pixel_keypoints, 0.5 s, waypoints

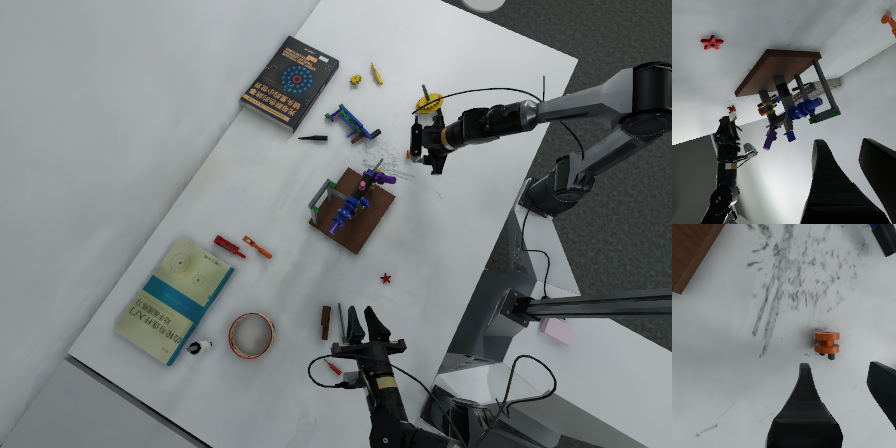R 227 -193 903, -25 0 97, 2 -100 1, 47. L 48 178 674, -19 -71 67, -94 -7 -34, 29. Camera 876, 0 -26 -97

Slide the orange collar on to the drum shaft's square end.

R602377539578415532578376535 L541726500514635502534634499
